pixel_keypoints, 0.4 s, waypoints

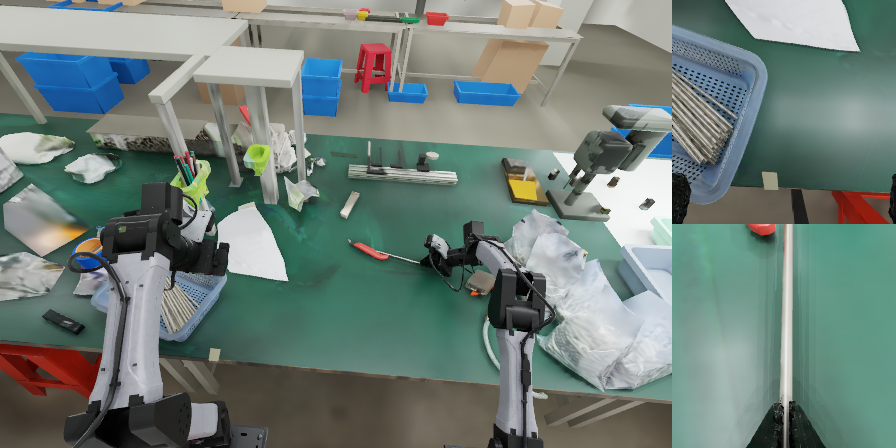R 303 133 1077, -71 23 66, 34 -71 62, 6. L -289 82 683, -2 27 96, 100 7 0, 94. Camera 877, 3 -70 -72

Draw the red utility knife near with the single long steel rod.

R624573465589592451588586447 L343541500
